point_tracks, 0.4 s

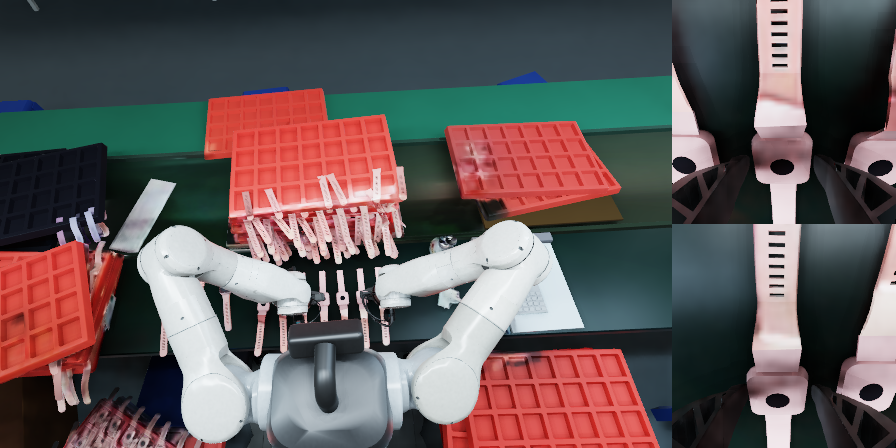R 145 219 1201, 0 26 96, -100 6 -1, 46. L -104 237 1198, 0 26 97, -100 7 -2, 46. Camera 1165, -2 -52 -86
0: (386.9, 289.9, 1.086)
1: (392.4, 293.0, 1.202)
2: (371.7, 294.3, 1.201)
10: (299.2, 296.6, 1.082)
11: (292.3, 300.3, 1.197)
12: (313.2, 298.7, 1.198)

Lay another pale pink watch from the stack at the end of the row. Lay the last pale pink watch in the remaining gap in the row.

0: (392.8, 279.5, 1.030)
1: (398.2, 283.8, 1.146)
2: (376.2, 285.2, 1.145)
10: (292.7, 287.2, 1.025)
11: (286.2, 292.1, 1.140)
12: (308.2, 290.5, 1.141)
